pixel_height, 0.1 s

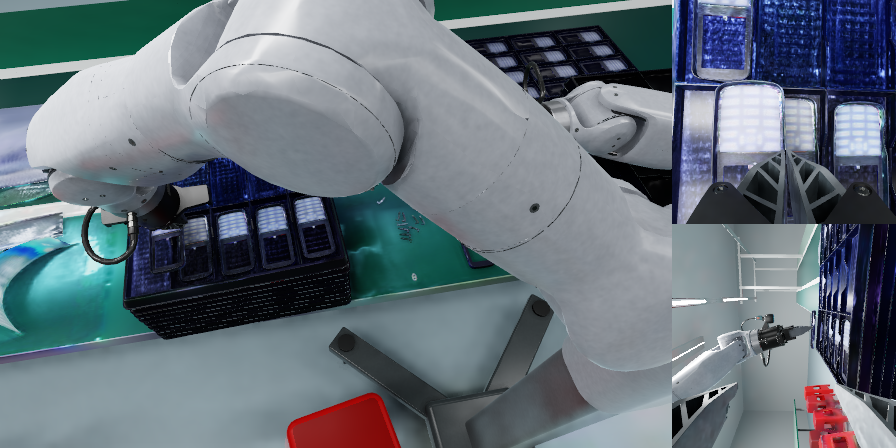R 166 488 481, -98 0 -19, 0 100 0, 65. L -242 563 368, -1 96 27, 97 -5 22, 1. Camera 762, -1 83 56, 100 1 0

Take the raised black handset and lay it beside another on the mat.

R447139274500500500501 L198218213504502486499
